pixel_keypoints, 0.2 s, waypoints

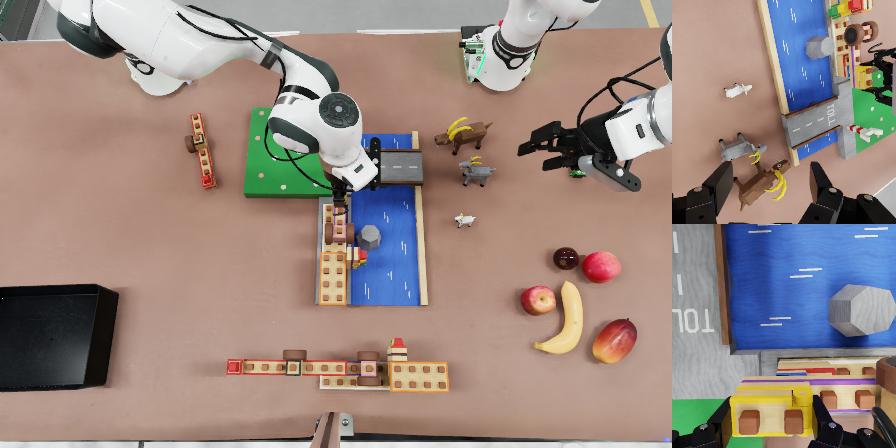R 10 -84 1026, 2 33 94, -2 94 -33, 64. L 394 -131 797, -43 12 90, -86 -35 -36, 68. Camera 1047, -2 -33 -94

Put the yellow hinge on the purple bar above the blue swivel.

R502419501503424503503476499 L757374500682389501710414498
